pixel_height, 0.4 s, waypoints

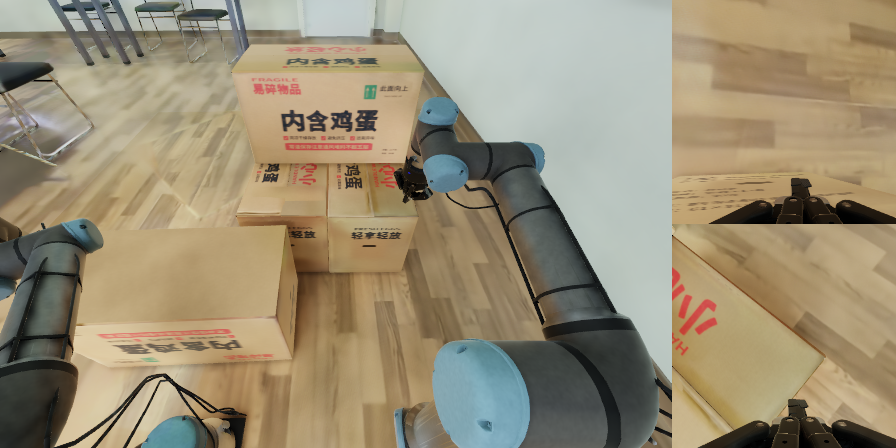R 217 545 612, 1 98 22, 64 16 -75, 0. L -778 644 417, -23 94 24, -3 -26 97, 0. Camera 973, 0 73 68, 100 0 0

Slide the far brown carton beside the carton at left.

R412208410492508504499 L076270329500500500500
